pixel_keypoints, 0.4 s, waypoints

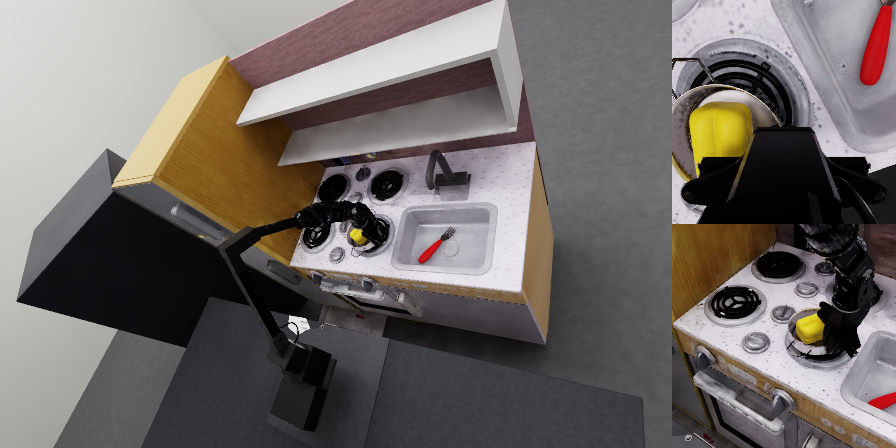R 101 39 891, 45 45 77, 61 48 -64, 6. Camera 731, -54 -48 -69

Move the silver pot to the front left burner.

R471489589492515577496520583
